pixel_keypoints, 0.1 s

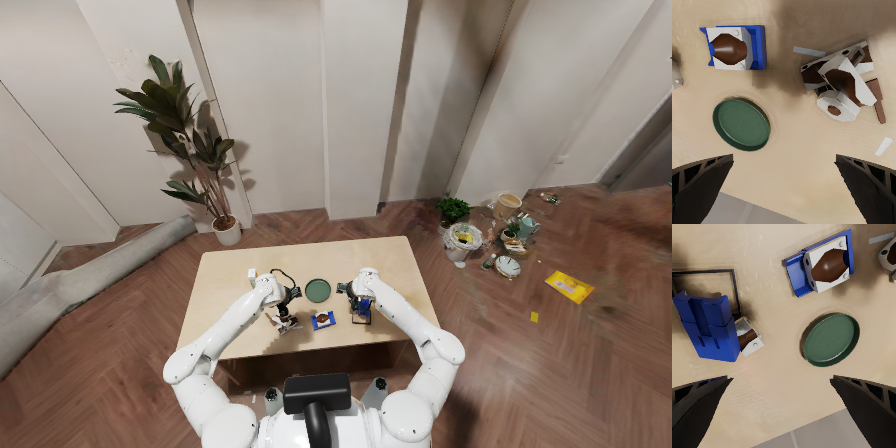R 61 296 1196, -21 37 91, -96 -23 -13, 79. L -201 318 1175, 13 37 92, -94 34 -1, 79. Camera 1257, 0 -68 -73

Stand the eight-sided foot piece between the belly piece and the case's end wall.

R521591502525601502503598498 L445605500443616500464604500
